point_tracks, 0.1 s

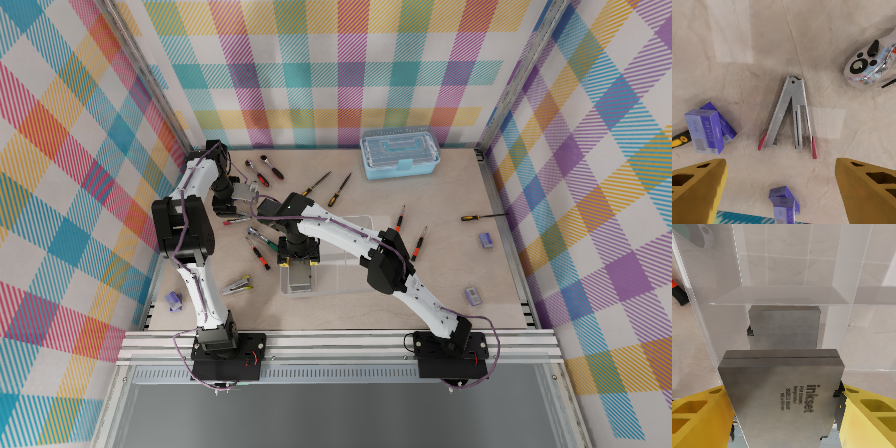R -105 110 922, -4 60 80, 100 -4 8, 60. L -336 -66 1044, -1 40 92, 3 92 -40, 70. Camera 950, -1 -51 -86
0: (297.3, 238.5, 0.826)
1: (285.4, 262.8, 0.918)
2: (313.4, 261.5, 0.925)
10: (221.2, 184.9, 0.934)
11: (231.5, 216.2, 1.026)
12: (234.2, 191.6, 1.062)

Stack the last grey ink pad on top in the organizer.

0: (295.3, 241.3, 0.846)
1: (287.6, 265.5, 0.938)
2: (310.4, 264.0, 0.942)
10: (223.7, 189.1, 0.962)
11: (232.5, 220.7, 1.050)
12: (236.9, 196.7, 1.090)
